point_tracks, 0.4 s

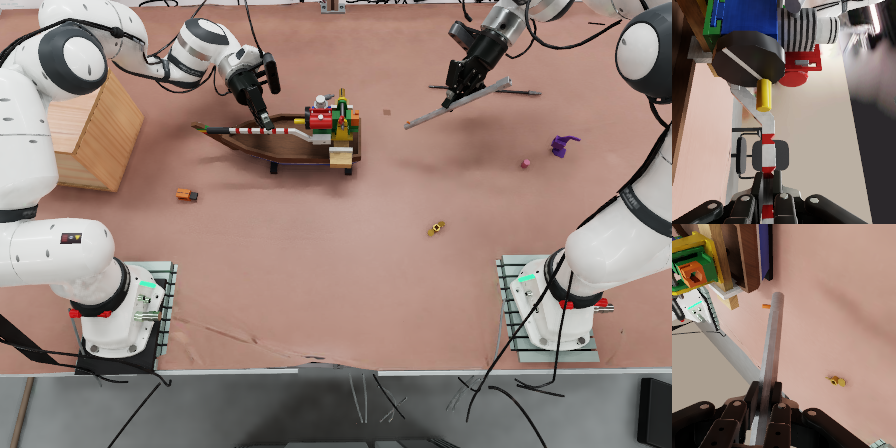R 277 -292 995, -53 80 29, 73 26 63, 16. L -167 -240 1012, 48 81 -34, 0 -39 -92, 12. Camera 1027, 0 -37 -93
0: (480.4, 60.0, 0.960)
1: (445.1, 101.3, 0.984)
2: (453.3, 107.9, 1.006)
10: (249.3, 93.9, 1.053)
11: (268.2, 123.5, 0.997)
12: (270.1, 131.4, 1.026)

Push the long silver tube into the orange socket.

0: (471.2, 69.5, 1.007)
1: (438.5, 104.6, 1.003)
2: (440.3, 109.2, 1.019)
10: (249.3, 93.9, 1.052)
11: (268.5, 125.1, 1.003)
12: (269.7, 130.0, 1.021)
